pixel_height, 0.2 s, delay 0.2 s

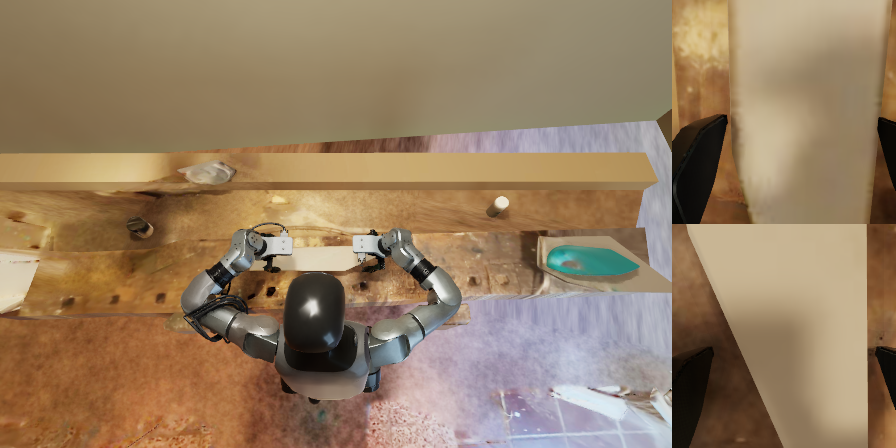R 74 1026 301, -50 87 -2, 1 2 100, 82. L -178 1006 291, 38 93 -1, 0 -1 -100, 74. Camera 1045, -1 93 37, 100 1 0

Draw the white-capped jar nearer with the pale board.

R364256019500500500460 L280258039500500500481
